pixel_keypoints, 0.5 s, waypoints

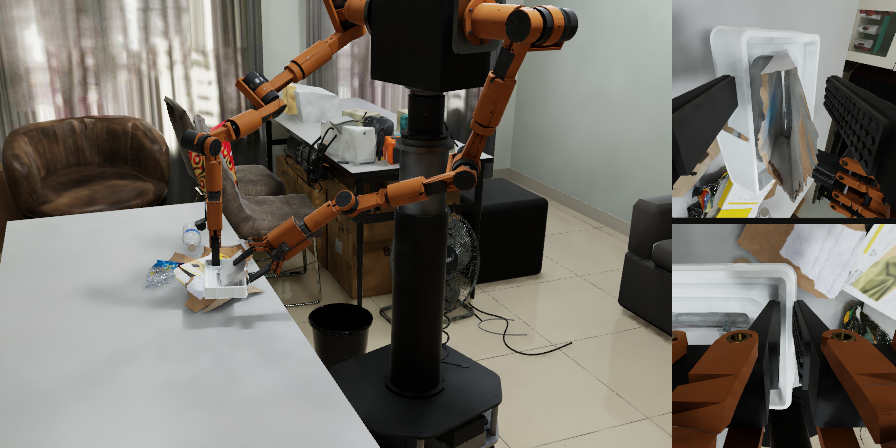R -329 97 1984, -5 90 43, -16 -43 89, 8. L -241 122 1891, -81 56 16, -56 -68 -46, 57. Base. Camera 910, 0 -94 -34

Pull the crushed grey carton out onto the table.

R380494500381555502381550498 L444534501405569508411577494 B500500500
